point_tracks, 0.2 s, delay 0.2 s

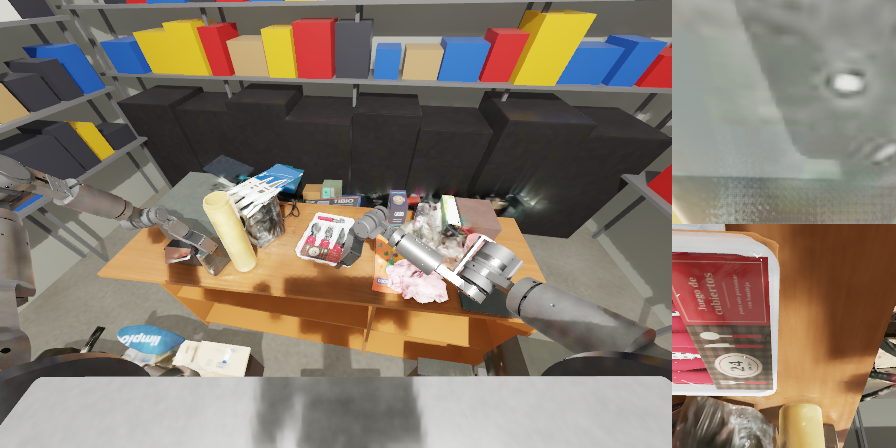R 19 134 948, -41 55 73, -25 70 -67, 96. L -547 120 1012, 13 50 86, -90 -30 31, 96. Base. Camera 928, -2 -69 -72
0: (353.9, 242.1, 0.861)
1: (343.7, 245.6, 0.987)
2: (337.2, 267.9, 0.910)
10: (194.4, 239.2, 0.909)
11: (203.0, 246.8, 1.030)
12: (222.2, 255.5, 0.994)
base: (0.000, 0.000, 0.000)

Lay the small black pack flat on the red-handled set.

0: (353.9, 242.1, 0.861)
1: (343.6, 245.6, 0.987)
2: (337.2, 267.9, 0.910)
10: (194.5, 239.7, 0.911)
11: (203.1, 247.2, 1.032)
12: (222.3, 255.9, 0.996)
